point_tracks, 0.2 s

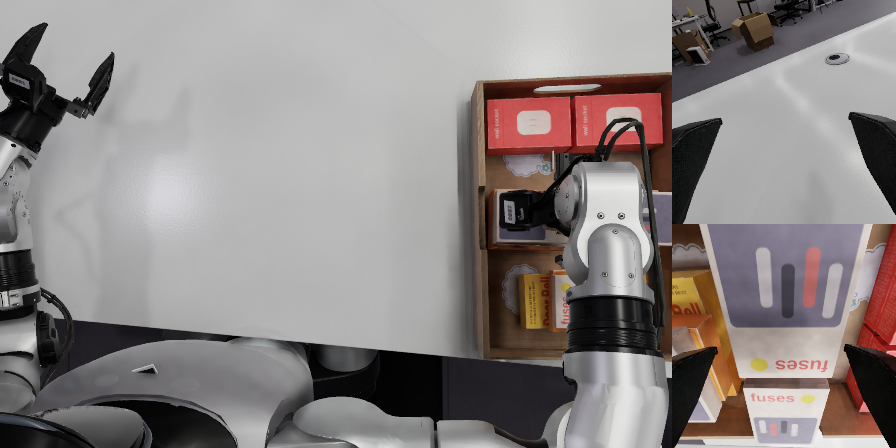R 247 -5 633, 20 9 98, 3 -100 9, 78. L -305 -209 685, 40 -89 24, 90 42 8, 78. Camera 740, -13 -7 -99
0: (588.7, 205.6, 0.516)
1: (564.5, 264.4, 0.628)
2: (564.2, 174.2, 0.637)
10: (21.6, 132.9, 0.657)
11: (114.3, 64.4, 0.689)
12: (36.0, 27.0, 0.682)

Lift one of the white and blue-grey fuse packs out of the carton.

0: (588.7, 205.6, 0.516)
1: (564.5, 262.6, 0.629)
2: (564.2, 175.9, 0.637)
